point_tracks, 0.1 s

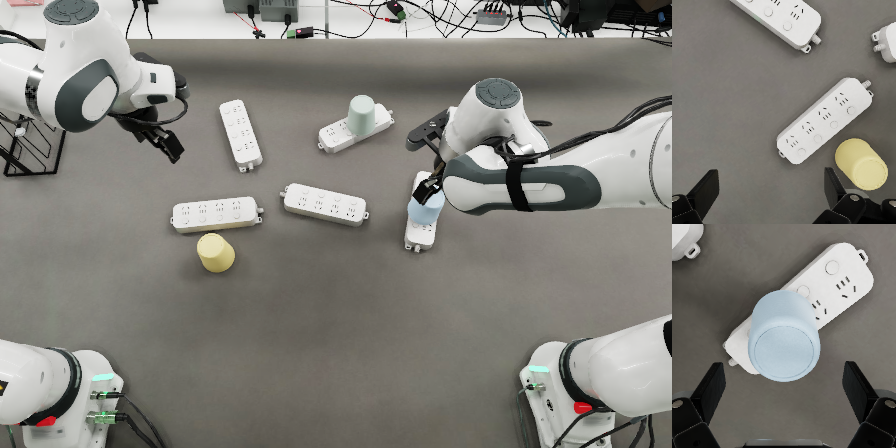R 228 -73 1009, -7 38 92, 80 -54 28, 88. L -368 -154 919, -3 39 92, 83 52 -20, 88. Camera 1034, 2 -39 -92
0: (451.7, 165.7, 0.899)
1: (417.9, 204.4, 0.994)
2: (452.6, 180.0, 1.024)
10: (137.4, 114.6, 0.809)
11: (179.3, 163.0, 0.909)
12: (140.5, 137.6, 0.930)

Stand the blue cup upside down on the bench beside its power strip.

0: (448.1, 169.8, 0.918)
1: (415.2, 207.5, 1.014)
2: (449.4, 183.5, 1.044)
10: (137.4, 114.7, 0.808)
11: (179.4, 163.1, 0.908)
12: (140.3, 137.6, 0.929)
